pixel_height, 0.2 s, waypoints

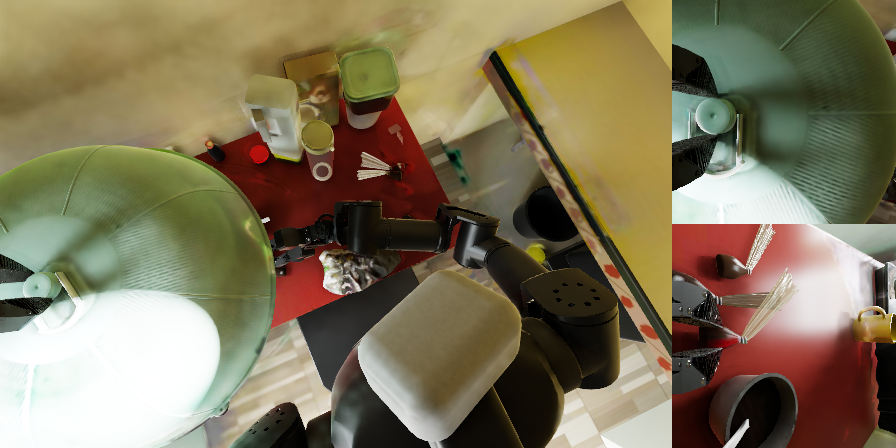R -203 930 84, -77 61 -21, -26 0 97, 20. L -382 412 -4, 3 100 2, 66 0 -75, 37. Camera 958, 0 98 19, 100 0 0

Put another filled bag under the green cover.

R267257022500500499514 L035290546500500500463
